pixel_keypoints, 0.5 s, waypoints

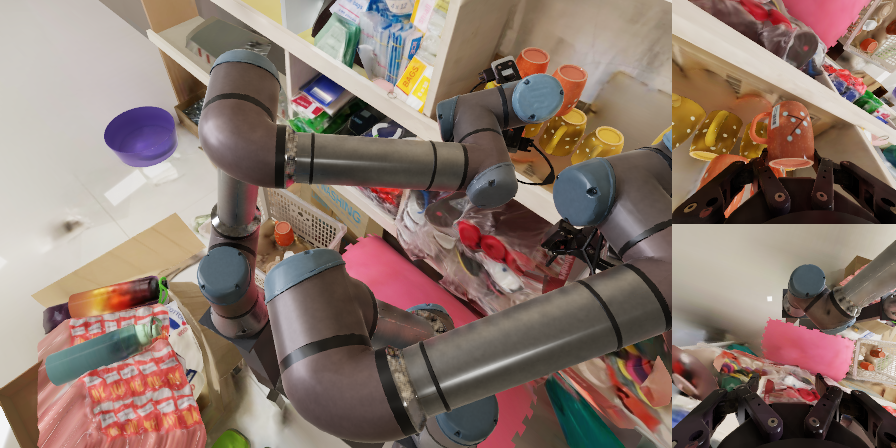R 420 86 725, -1 57 82, -88 -40 27, 88. L 386 -260 952, 20 -20 96, -96 -23 16, 66. Camera 1723, 0 -57 -82

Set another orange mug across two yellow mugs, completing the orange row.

R774517500 L690306429700317414717333402
